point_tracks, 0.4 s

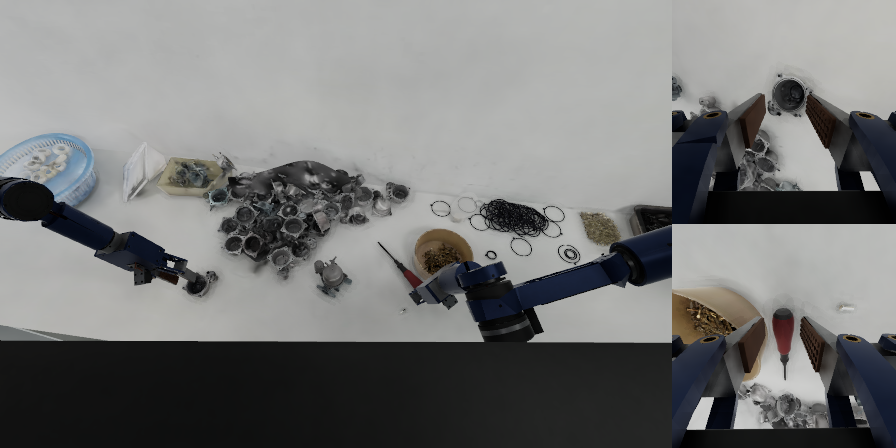R 213 152 767, 2 25 97, -81 57 -13, 36. L -359 126 748, 34 49 80, -94 17 29, 42. Base. Head 0 58. Camera 778, 0 -52 -85
0: (439.3, 284.1, 0.651)
1: (433.8, 280.4, 0.771)
2: (415.7, 294.5, 0.764)
10: (139.7, 256.7, 0.652)
11: (171.8, 279.4, 0.757)
12: (193.1, 276.1, 0.739)
base: (0.000, 0.000, 0.000)
head: (0.000, 1.012)

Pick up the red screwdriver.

0: (436.7, 284.5, 0.659)
1: (431.2, 280.7, 0.779)
2: (413.7, 294.7, 0.771)
10: (139.8, 256.6, 0.652)
11: (171.5, 279.4, 0.757)
12: (193.5, 276.0, 0.739)
